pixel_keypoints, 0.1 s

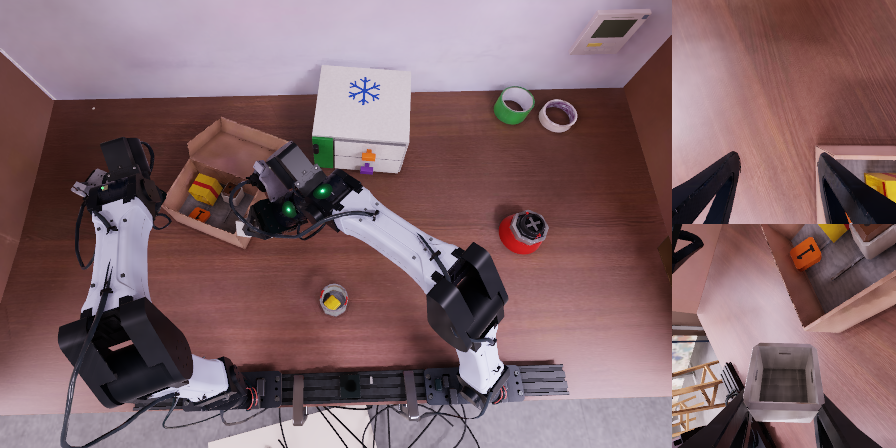R -159 7 765, -73 32 60, 56 -21 80, 40. L -414 -21 792, -52 11 85, 38 -86 34, 50. Camera 894, 0 -36 -93

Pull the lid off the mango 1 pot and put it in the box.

R444472504402502532417489506 L305471500308465498291505501
